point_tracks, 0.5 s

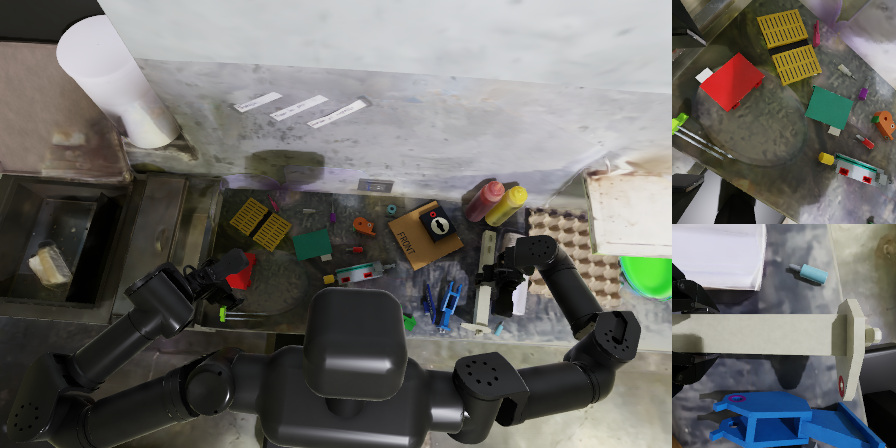R 465 193 1237, -3 39 92, -97 -24 7, 34. L -281 158 1072, 24 8 97, 55 81 -21, 107. Camera 1284, 1 -34 -94
0: (500.2, 275.0, 1.127)
1: (493.0, 287.6, 1.236)
2: (475.9, 283.4, 1.239)
10: (208.2, 285.2, 0.956)
11: (244.5, 302.1, 1.059)
12: (221.3, 262.6, 1.085)

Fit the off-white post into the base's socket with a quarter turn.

0: (505.0, 271.8, 1.096)
1: (491.6, 283.4, 1.206)
2: (485.1, 281.8, 1.207)
10: (208.1, 285.2, 0.956)
11: (244.4, 302.1, 1.059)
12: (221.2, 262.7, 1.085)
